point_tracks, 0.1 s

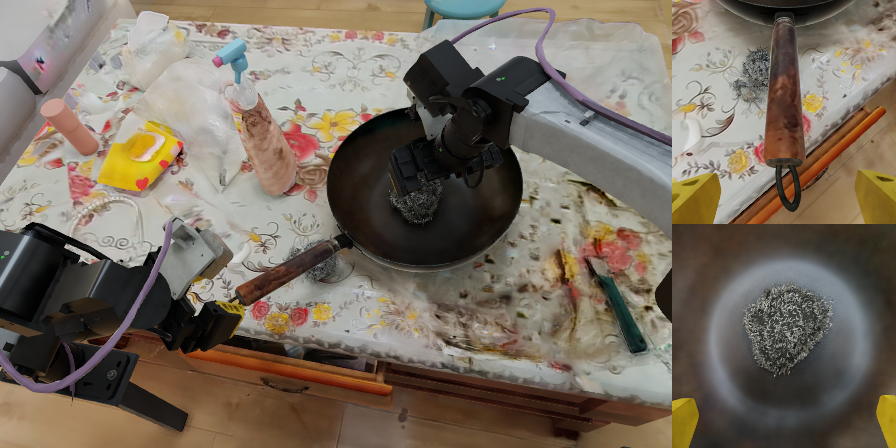R 151 -81 720, -6 19 98, 94 -32 12, 93. L -150 87 610, 59 0 80, 63 62 -47, 70. Camera 724, -10 -53 -84
0: (460.9, 142.6, 0.602)
1: (401.1, 182.0, 0.713)
2: (469.0, 159.3, 0.727)
10: (132.0, 304.6, 0.513)
11: (238.3, 316.5, 0.589)
12: (202.1, 268.7, 0.631)

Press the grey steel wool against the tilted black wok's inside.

done
